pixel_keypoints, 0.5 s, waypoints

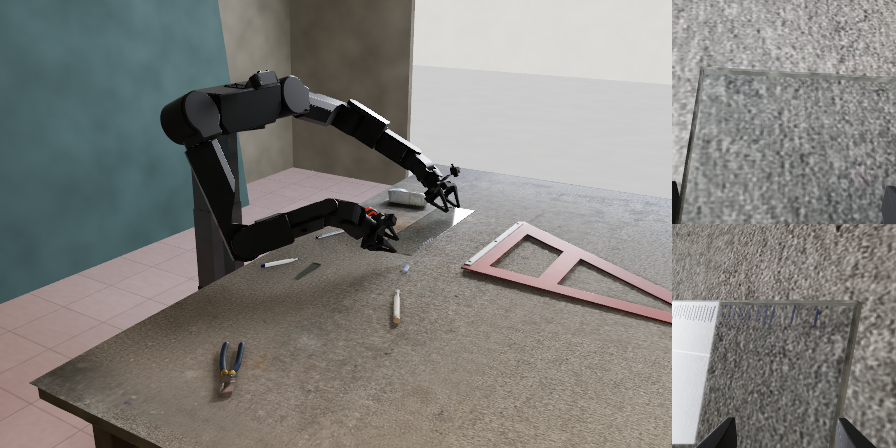R 170 60 1986, 78 48 40, -24 82 -52, 40. L 397 -58 2319, 54 81 -22, -57 16 -81, 87. Camera 791, 0 -94 -34

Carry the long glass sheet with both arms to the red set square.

R546500501578515500576537503 L612453478626496475638493471
